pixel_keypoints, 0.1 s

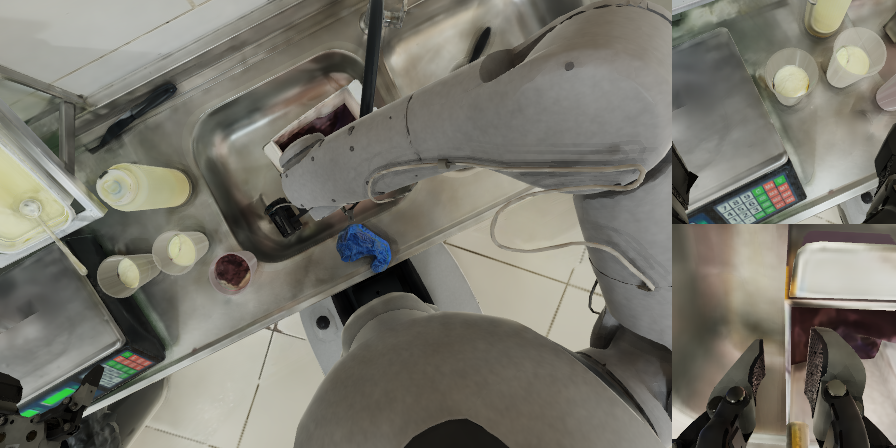R -17 -86 740, 2 -8 100, -57 -82 -5, 28. L -400 201 517, -6 -83 55, 100 -8 -2, 121. Camera 889, 0 8 -100

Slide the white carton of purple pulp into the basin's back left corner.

R489433507497449505486424506
